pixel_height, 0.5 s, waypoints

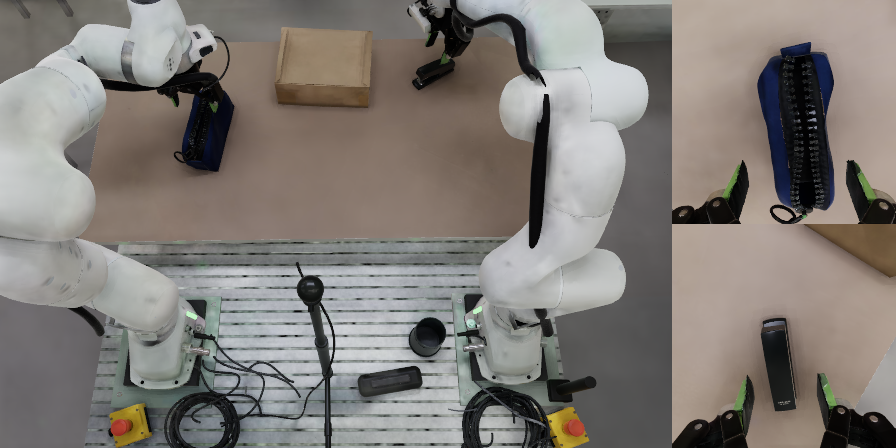R 239 1083 938, -19 98 -10, -47 0 88, 63. L -351 1047 751, 0 100 0, 98 0 -18, 88. Camera 1174, -2 92 39, 100 2 0

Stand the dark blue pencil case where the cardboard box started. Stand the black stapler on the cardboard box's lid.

R441051081499488499499 L197107127500500499499
